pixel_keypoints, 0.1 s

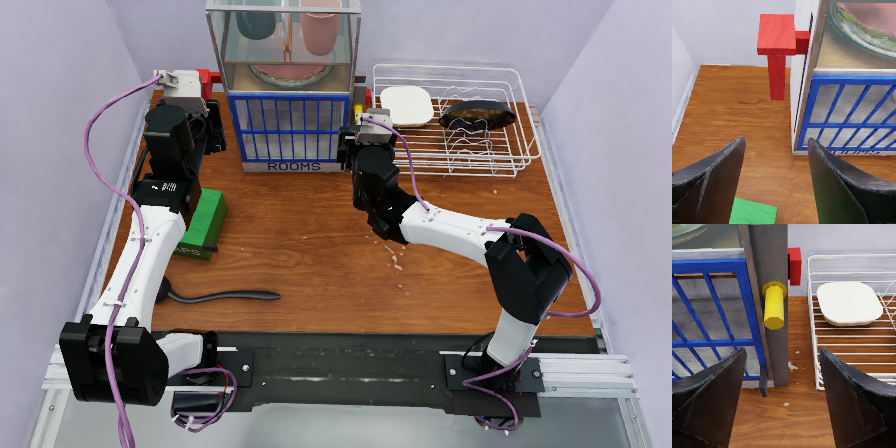R 56 -189 907, -1 -87 49, 100 2 5, 60. L -256 -201 830, -3 -77 64, 100 1 5, 50. Camera 934, 5 -48 -87

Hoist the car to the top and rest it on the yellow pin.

R529479461506403464547404465 L353446464385378468344377467
